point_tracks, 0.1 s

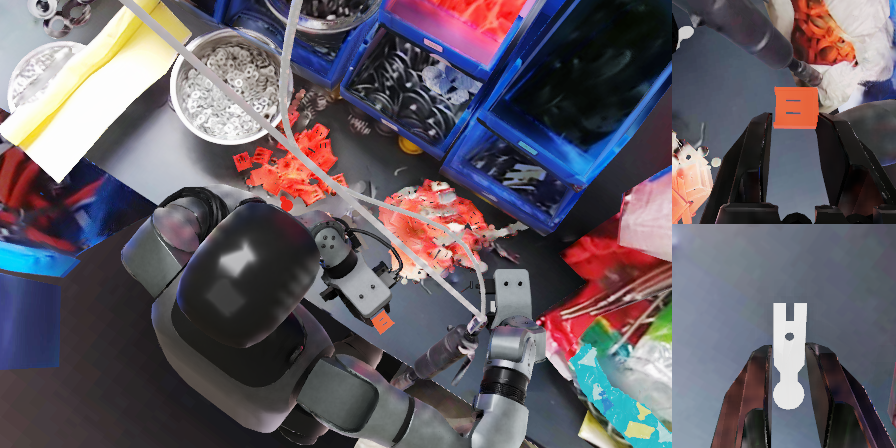R 252 148 1297, -1 -9 100, 100 3 2, 17. L 59 132 1217, 47 70 54, -78 62 -11, 25. Camera 1324, 0 -15 -99
0: (515.8, 336.2, 1.178)
1: (486.4, 318.9, 1.297)
2: (510.1, 319.6, 1.298)
10: (337.6, 258.9, 1.152)
11: (364.4, 324.0, 1.215)
12: (388.2, 304.7, 1.220)

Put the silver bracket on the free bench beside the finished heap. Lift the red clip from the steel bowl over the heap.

0: (513.8, 336.2, 1.183)
1: (487.8, 319.6, 1.303)
2: (506.6, 320.0, 1.303)
10: (337.5, 258.8, 1.152)
11: (366.1, 322.5, 1.215)
12: (386.2, 306.2, 1.220)
